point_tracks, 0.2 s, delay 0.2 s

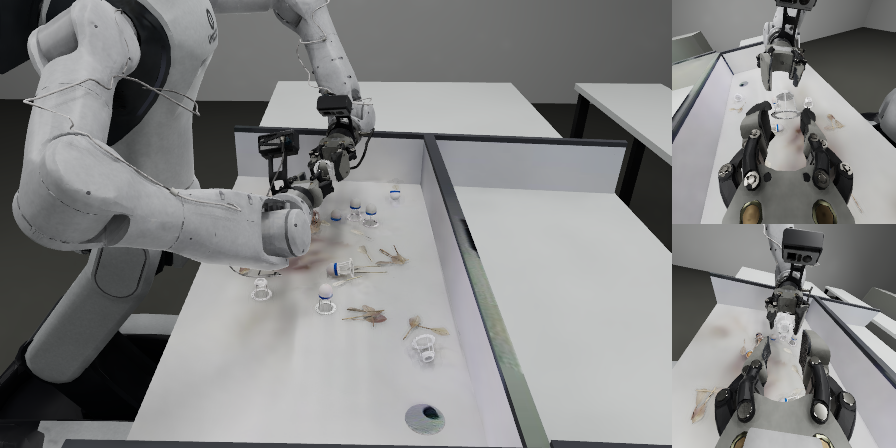R -40 -94 1104, 22 -47 86, 94 -13 -31, 40. L -24 -111 1169, -25 56 -79, -96 -2 29, 38. Camera 653, 0 -88 -48
0: (297.8, 202.4, 1.002)
1: (300.7, 177.7, 1.114)
2: (329.8, 172.9, 1.095)
10: (338.8, 143.3, 1.264)
11: (310.8, 170.0, 1.178)
12: (338.0, 169.7, 1.161)

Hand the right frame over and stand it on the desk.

0: (302.6, 200.0, 1.019)
1: (303.2, 174.7, 1.129)
2: (332.0, 170.0, 1.112)
10: (338.9, 143.3, 1.264)
11: (319.8, 170.0, 1.173)
12: (329.1, 169.9, 1.167)
